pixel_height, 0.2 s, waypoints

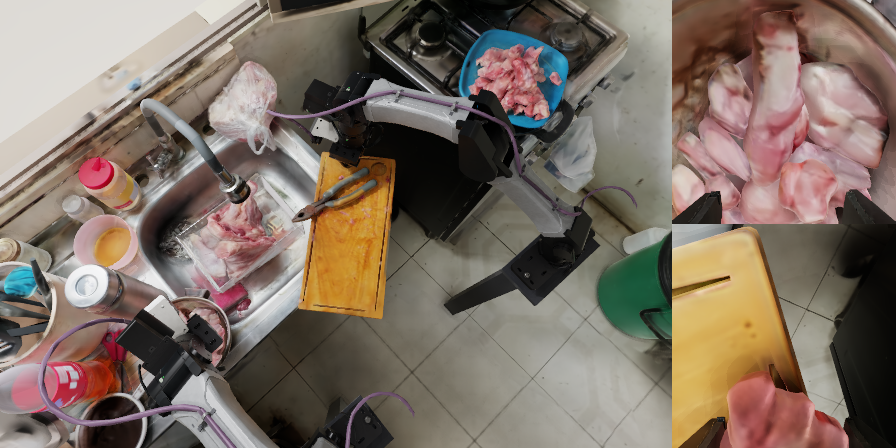R 21 903 461, -2 100 1, 39 0 92, 42. L -283 811 40, -30 92 26, 71 3 70, 42. Camera 1064, -1 95 31, 100 1 0

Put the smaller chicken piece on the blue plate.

R355148182502506497458 L197329267499487494501
